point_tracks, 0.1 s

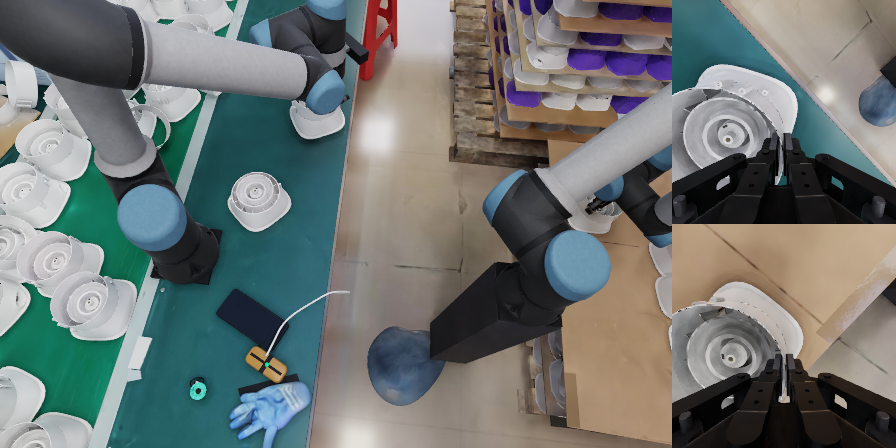R 783 -47 1226, 0 42 91, -86 47 -21, 3. L -16 -301 1012, 0 42 91, 62 71 -33, 4. Camera 1205, 0 -42 -91
0: (617.1, 189.2, 1.117)
1: (595.0, 206.9, 1.228)
2: (589.5, 210.4, 1.223)
10: (328.7, 68.3, 0.903)
11: (332.6, 107.8, 1.009)
12: (326.7, 102.0, 1.016)

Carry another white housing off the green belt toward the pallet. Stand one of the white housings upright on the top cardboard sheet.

0: (617.1, 189.2, 1.117)
1: (594.5, 207.2, 1.228)
2: (589.8, 210.2, 1.224)
10: (331.4, 73.1, 0.910)
11: (334.5, 111.7, 1.015)
12: (329.6, 106.8, 1.022)
